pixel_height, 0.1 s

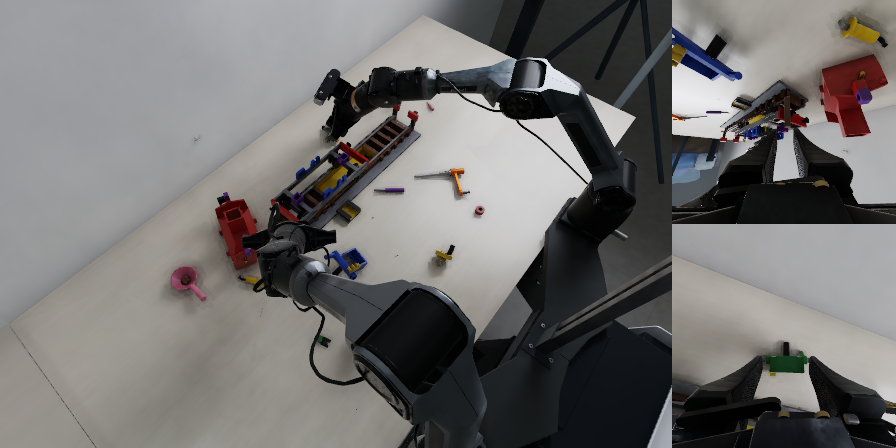R -3 726 747, -44 79 42, 46 -21 86, 61. L -83 679 401, -3 71 70, -100 1 -5, 22. Camera 797, 0 85 52, 100 0 0

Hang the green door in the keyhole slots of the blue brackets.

R334120063500499498501 L292230118500500500501
